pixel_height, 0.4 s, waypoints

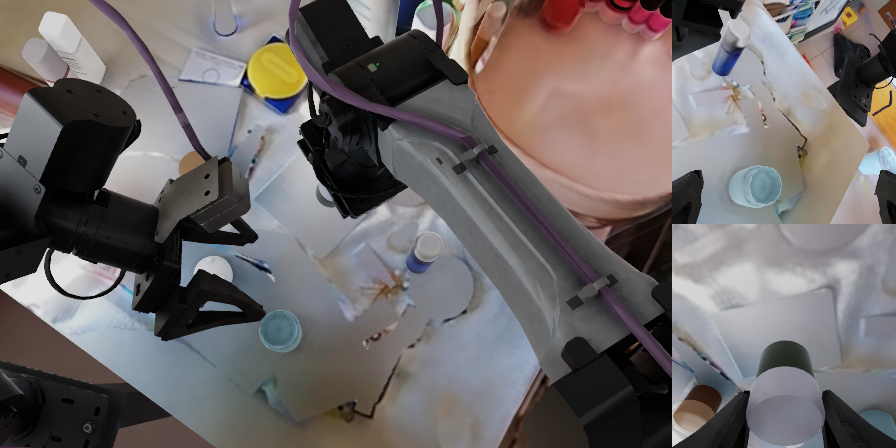R 3 602 207, -17 98 5, 52 13 -84, 37. L -81 520 94, 81 55 -19, 16 -52 -84, 87. Camera 704, 0 97 26, 100 0 0

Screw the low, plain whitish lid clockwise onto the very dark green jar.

R347194046492516480463 L188279164464465547501
